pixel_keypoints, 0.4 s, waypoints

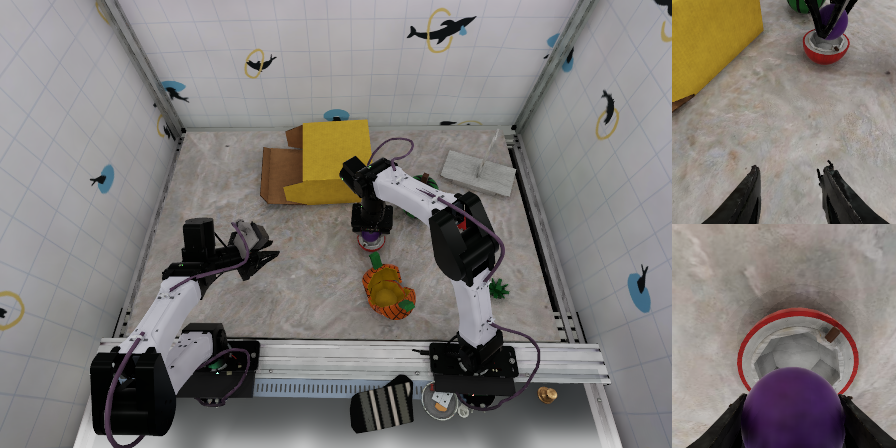R 93 23 997, 3 52 86, 100 6 -8, 47. L -161 62 911, 76 -15 63, 52 73 -45, 32. Camera 946, -3 -50 -87

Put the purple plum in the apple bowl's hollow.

R538478510525513509546515510 L389553500439548501432528498
